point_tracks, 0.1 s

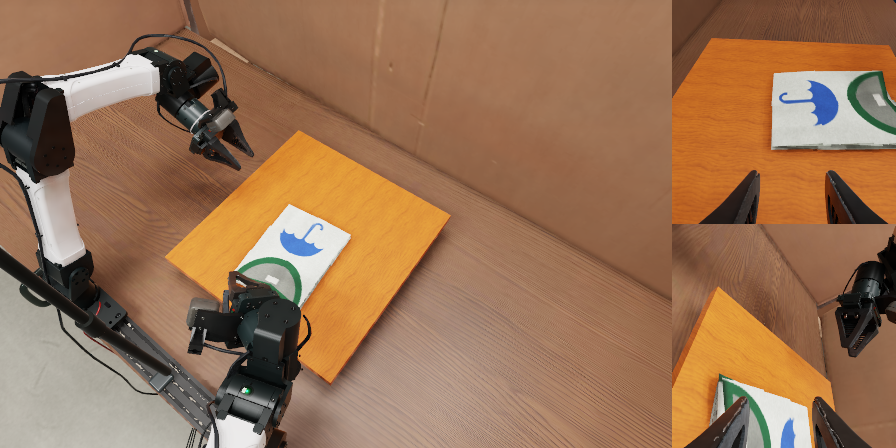R -173 106 769, -51 -54 67, 33 -84 -43, 36. L -188 -132 917, 74 66 14, -53 70 -47, 36. Camera 917, 0 -53 -85
0: (261.9, 337.6, 0.689)
1: (229.5, 299.8, 0.781)
2: (237.3, 273.8, 0.757)
10: (195.2, 116.6, 0.900)
11: (233.2, 167.0, 0.904)
12: (250.7, 149.4, 0.930)

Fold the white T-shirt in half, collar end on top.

0: (261.7, 335.4, 0.679)
1: (228.2, 296.3, 0.770)
2: (235.4, 270.4, 0.745)
10: (195.2, 116.5, 0.900)
11: (233.2, 166.9, 0.904)
12: (250.8, 149.2, 0.930)
